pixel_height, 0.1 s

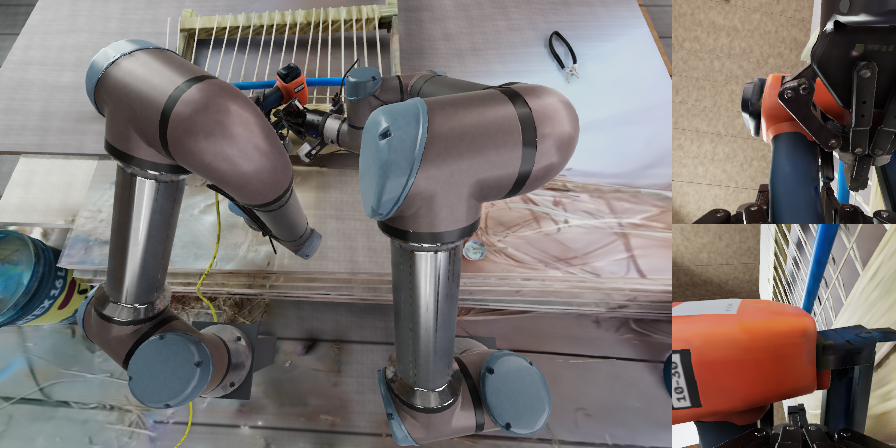R -173 671 570, -86 22 47, 12 97 -23, 0. L -202 622 563, 1 11 99, 14 98 -11, 43. Camera 866, -2 94 34, 100 2 0

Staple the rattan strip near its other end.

R279114194500500500499 L264105239500500500460
